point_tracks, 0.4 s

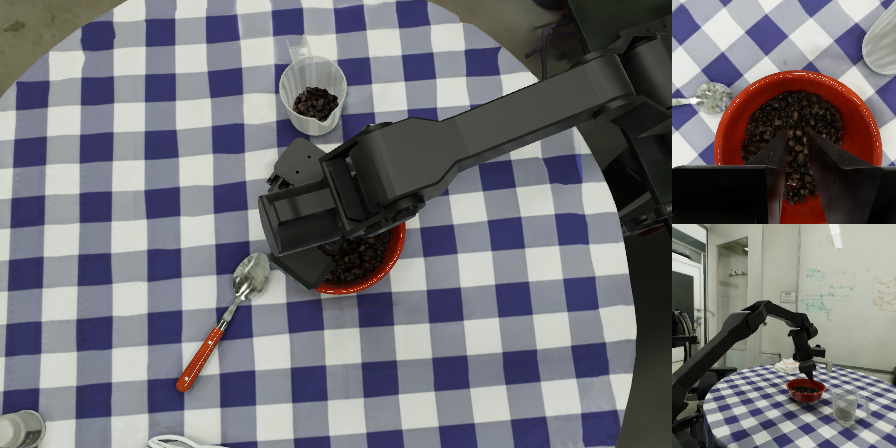R -14 -14 841, -27 6 96, 58 -78 22, 15. Camera 903, 0 -23 -97
0: (355.2, 203.1, 0.725)
1: (315.5, 223.9, 0.837)
2: (333.0, 200.5, 0.844)

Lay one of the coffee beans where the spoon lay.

0: (338.3, 205.3, 0.770)
1: (304.9, 224.3, 0.883)
2: (322.0, 201.5, 0.890)
